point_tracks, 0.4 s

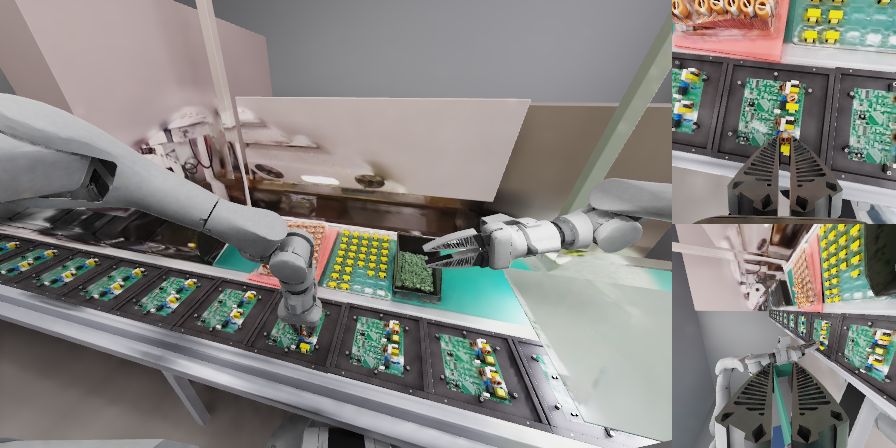R 218 71 526, -97 20 17, 25 86 45, 33. L -89 308 650, -3 75 66, 99 10 -8, 17. Base. Camera 649, 0 -87 -50
0: (487.3, 245.7, 0.506)
1: (430.1, 245.8, 0.514)
2: (431.7, 264.1, 0.538)
10: (301.6, 311.4, 0.571)
11: (311.0, 333.5, 0.649)
12: (298.0, 331.7, 0.652)
base: (0.000, 0.000, 0.000)

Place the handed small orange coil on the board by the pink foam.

0: (487.3, 245.5, 0.506)
1: (430.1, 245.7, 0.514)
2: (431.7, 264.0, 0.538)
10: (304.1, 316.1, 0.583)
11: (310.4, 336.6, 0.662)
12: (302.5, 335.5, 0.664)
